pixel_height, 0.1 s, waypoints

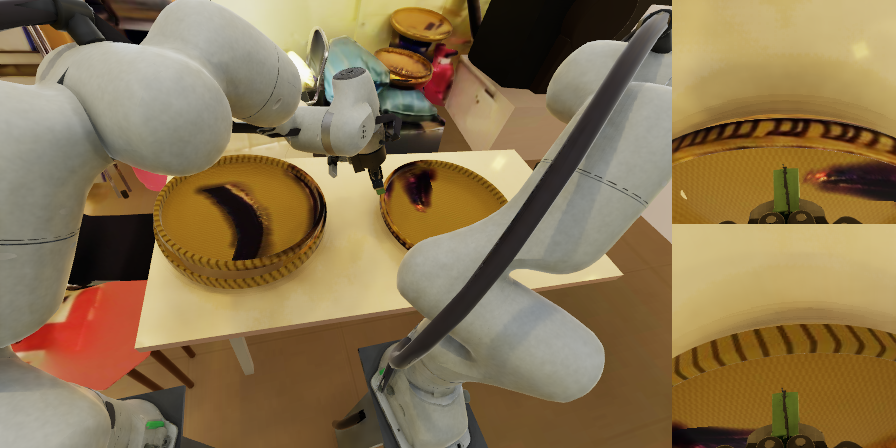R 640 588 648, -37 93 -1, 2 0 -100, 0. L 193 595 625, 39 92 1, -6 1 100, 0. Camera 713, 9 77 63, 99 -11 0

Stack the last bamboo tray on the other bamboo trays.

R523201097499496500500 L381195098501500501501
